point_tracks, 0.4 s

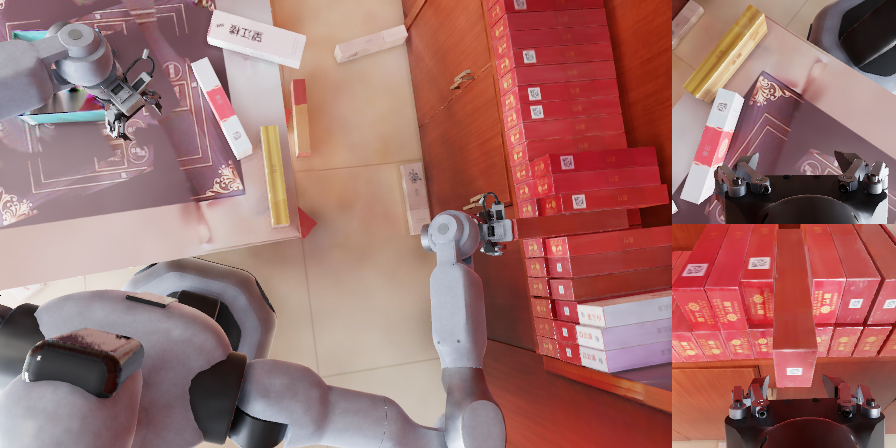R 395 17 1254, 59 0 81, 11 99 -8, 62. L -426 -218 1187, 1 24 97, -69 71 -17, 85. Camera 1573, 15 -9 -98
0: (485.0, 231.8, 1.157)
1: (501.0, 214.1, 1.257)
2: (505.5, 248.5, 1.251)
10: (123.9, 101.4, 1.070)
11: (127.7, 142.5, 1.178)
12: (162.9, 110.5, 1.195)

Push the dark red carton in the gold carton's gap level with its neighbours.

0: (484.7, 232.2, 1.157)
1: (501.9, 222.5, 1.256)
2: (504.2, 240.3, 1.253)
10: (123.9, 101.4, 1.070)
11: (127.6, 142.5, 1.178)
12: (162.9, 110.5, 1.195)
